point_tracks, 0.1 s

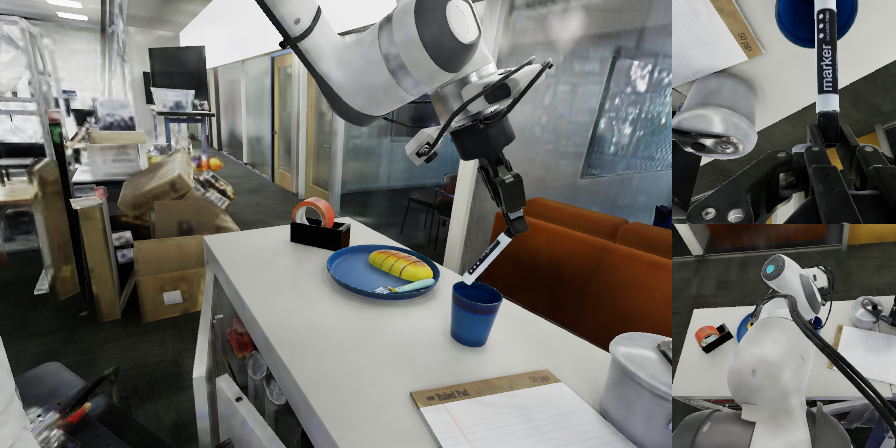R 262 -2 514, 44 87 20, 16 -30 94, 17. Camera 349, 5 -95 -32
0: (486.4, 146.7, 0.490)
1: (519.8, 226.3, 0.497)
2: (511.9, 218.8, 0.532)

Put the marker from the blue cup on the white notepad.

0: (486.3, 145.5, 0.487)
1: (518.1, 223.7, 0.502)
2: (513.7, 219.5, 0.521)
